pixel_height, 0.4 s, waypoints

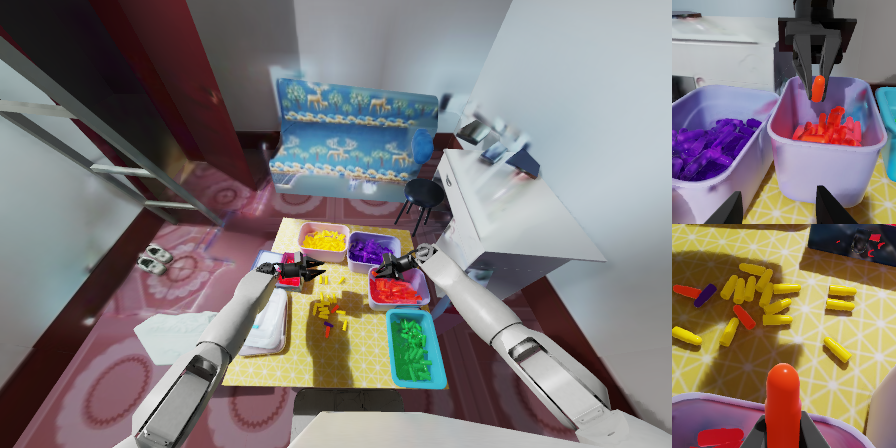R 171 805 385, -79 61 -9, -13 -2 99, 14. L -53 763 395, 99 8 15, 15 1 -99, 34. Base. Camera 1003, 0 78 63, 100 0 0

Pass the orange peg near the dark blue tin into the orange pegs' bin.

R387280179508493450498 L301266247500488500501 B500500499
